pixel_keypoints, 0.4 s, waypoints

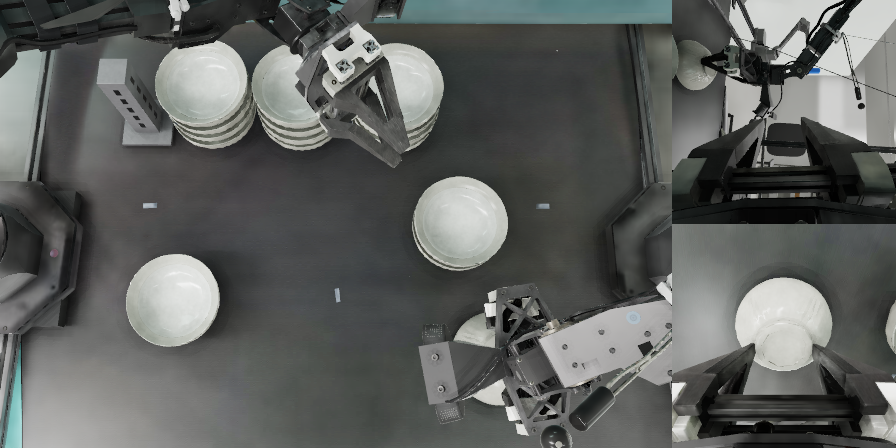R 205 157 710, 2 24 97, -15 -96 24, 57. L 56 -74 572, 63 77 -10, 7 -19 -98, 37. Camera 799, -1 -26 -96

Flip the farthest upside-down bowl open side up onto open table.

R730695375658654410657605371 L480246500564370496554399504
